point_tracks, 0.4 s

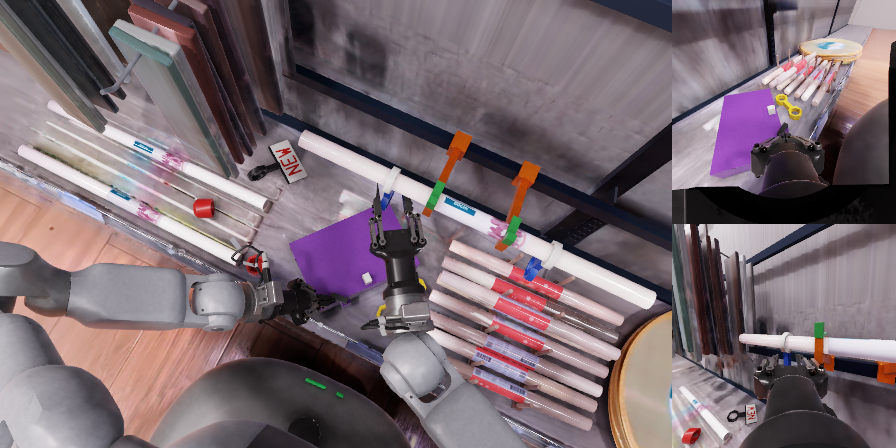R 92 -62 966, -10 -95 29, 100 -9 3, 39. L -6 166 1223, 69 8 72, 19 94 -29, 0. Camera 1291, 0 -29 -96
0: (399.0, 255.9, 0.931)
1: (372.8, 189.0, 0.965)
2: (406.9, 185.9, 0.967)
10: (291.4, 302.0, 1.137)
11: (334.1, 305.7, 1.220)
12: (332.4, 296.6, 1.226)

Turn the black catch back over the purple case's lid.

0: (402.0, 279.1, 0.919)
1: (375.1, 210.6, 0.952)
2: (409.8, 207.3, 0.954)
10: (292.8, 292.5, 1.143)
11: (335.0, 296.4, 1.227)
12: (333.3, 287.4, 1.232)
